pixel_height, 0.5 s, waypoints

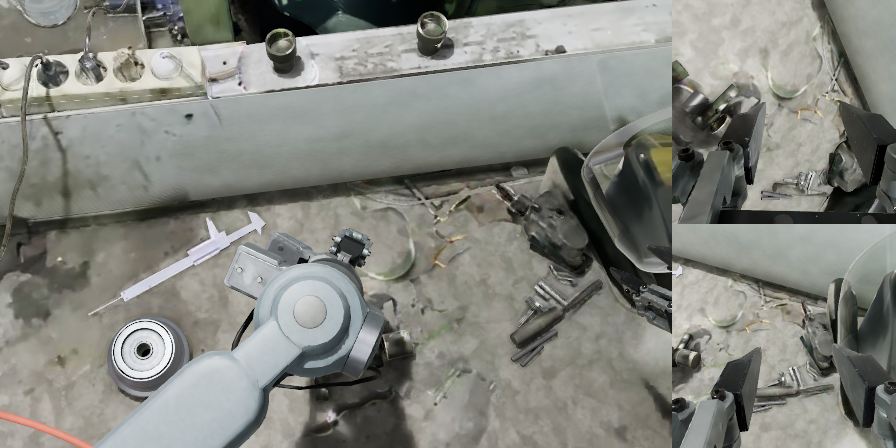R 318 911 303, -37 70 61, 86 0 51, 49. L 13 994 330, 12 88 46, 40 -47 79, 48. Camera 1201, 0 93 36, 100 0 0

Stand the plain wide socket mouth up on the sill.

R636262290500500500501 L369337091465465457501
